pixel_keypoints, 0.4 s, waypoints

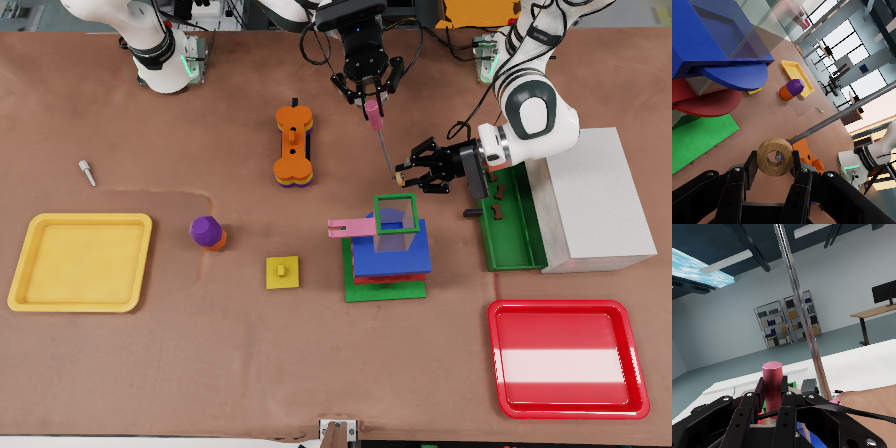R 65 -198 714, 10 94 -33, -95 19 24, 22. L 155 -111 946, -91 22 36, -39 -77 -51, 42. Camera 1039, -2 -35 -93

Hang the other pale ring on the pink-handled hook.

R528249501542330506531334498 L620404498564410500571440497
